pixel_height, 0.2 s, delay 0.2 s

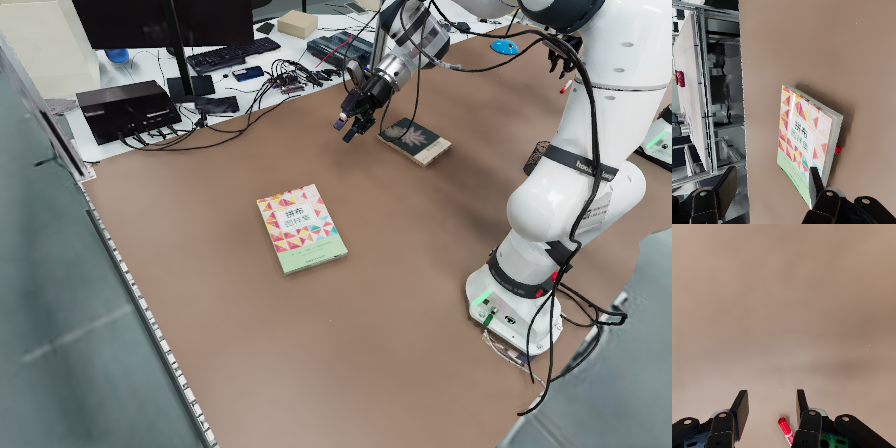R 930 638 1390, 20 96 18, -51 -5 86, 43. L 63 571 802, -60 56 -57, 43 83 36, 61. Camera 773, 6 76 65, 100 -8 0

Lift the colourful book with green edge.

R564073120507484490499 L339154143495518511499
